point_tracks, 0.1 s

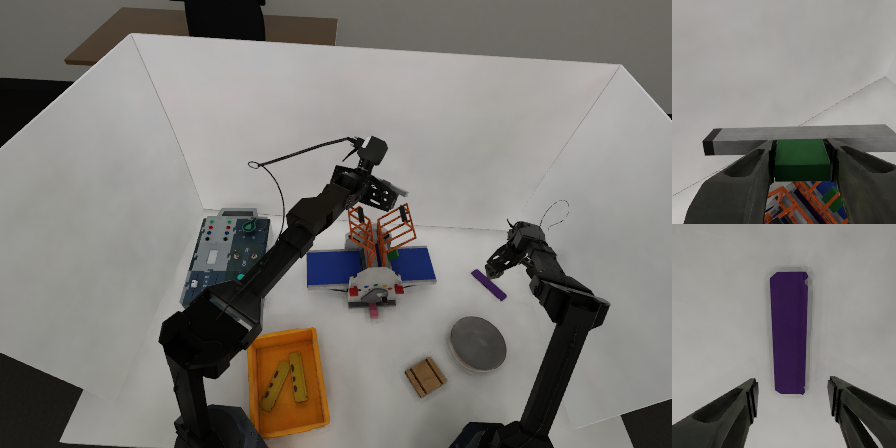R 489 146 1066, -6 63 77, -80 43 -41, 45. L 99 -97 823, 47 -23 85, 83 46 -33, 32. Camera 980, 3 -62 -78
0: (512.9, 249.1, 0.973)
1: (501.6, 266.4, 1.080)
2: (488.6, 276.8, 1.053)
10: (356.9, 190.6, 0.720)
11: (387.5, 187.8, 0.814)
12: (368.6, 178.7, 0.831)

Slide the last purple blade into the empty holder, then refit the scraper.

0: (511.1, 250.6, 0.980)
1: (499.7, 268.0, 1.086)
2: (486.7, 278.3, 1.058)
10: (356.9, 190.7, 0.720)
11: (381.6, 185.0, 0.819)
12: (374.3, 181.5, 0.826)
